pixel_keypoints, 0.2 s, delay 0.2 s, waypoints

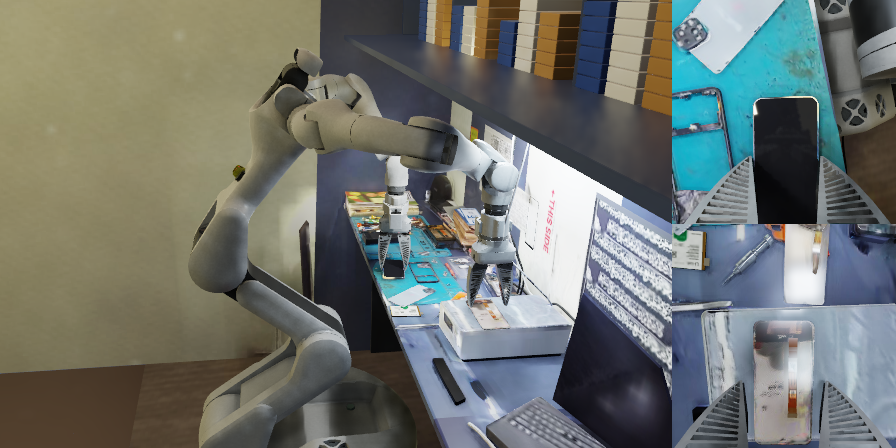R 387 195 1633, 1 94 34, 99 -4 9, 80. L 187 134 2090, -1 96 26, -100 -3 6, 65. Base. Camera 867, 0 -94 -34

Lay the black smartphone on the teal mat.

R654549500631616499671613500 L558509501546562500568563500 B499500500
